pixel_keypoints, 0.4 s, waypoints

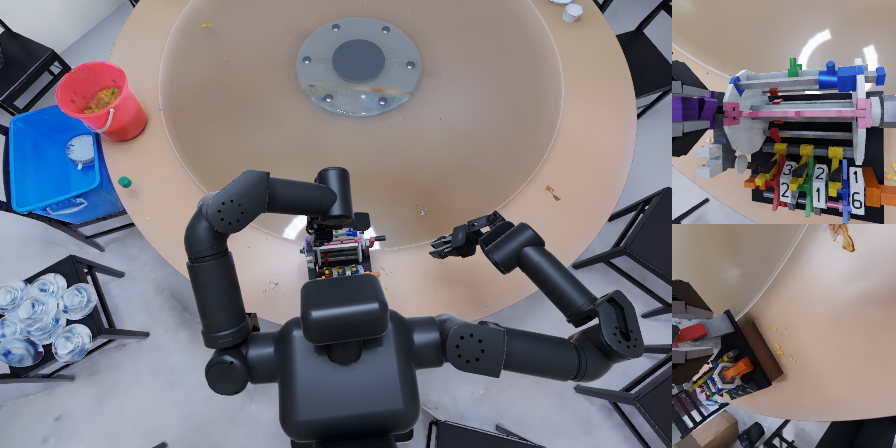R 310 79 1067, -63 31 71, -31 74 -59, 25. L -64 45 1066, -23 34 91, 10 94 -33, 21. Camera 1258, -2 -33 -94

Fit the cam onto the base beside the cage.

R634522500600528503598549497 L487503506480527509479518502
